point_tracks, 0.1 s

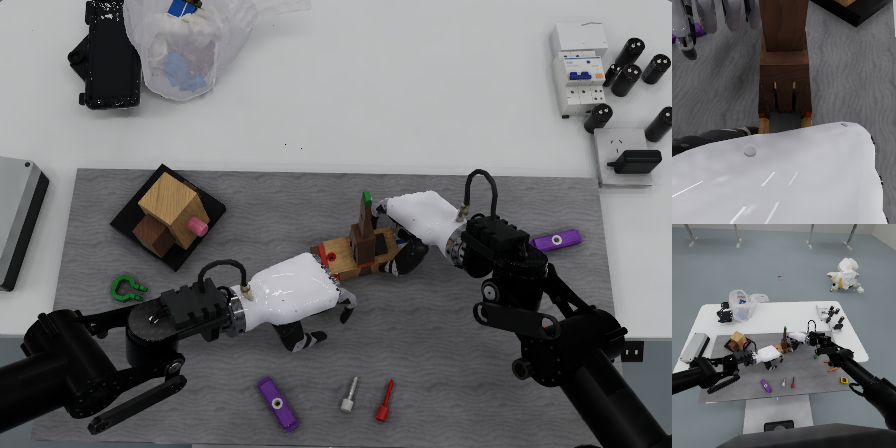R 59 35 962, -74 41 54, -23 -90 36, 50, tips -57 106 187, -62 177 204, -63 120 151, -83 124 141, -103 129 132. L -3 137 896, 51 63 59, 76 -65 4, 24, tips 37 114 188, 39 175 198, 43 127 147, 64 131 139, 85 135 132. Camera 977, 0 -36 -93
0: (448.3, 213.5, 0.898)
1: (384.3, 271.5, 0.950)
2: (371.8, 226.4, 0.975)
3: (-0.057, 0.106, 0.187)
4: (-0.062, 0.177, 0.204)
5: (-0.063, 0.120, 0.151)
6: (-0.083, 0.124, 0.141)
7: (-0.103, 0.129, 0.132)
10: (283.1, 274.7, 0.826)
11: (346.6, 316.9, 0.897)
12: (321.2, 338.8, 0.895)
13: (0.037, 0.114, 0.188)
14: (0.039, 0.175, 0.198)
15: (0.043, 0.127, 0.147)
16: (0.064, 0.131, 0.139)
17: (0.085, 0.135, 0.132)

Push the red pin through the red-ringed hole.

0: (448.2, 213.6, 0.898)
1: (379.6, 255.2, 0.958)
2: (376.1, 242.2, 0.966)
10: (302.2, 281.0, 0.817)
11: (357.7, 329.1, 0.890)
12: (329.8, 346.5, 0.890)
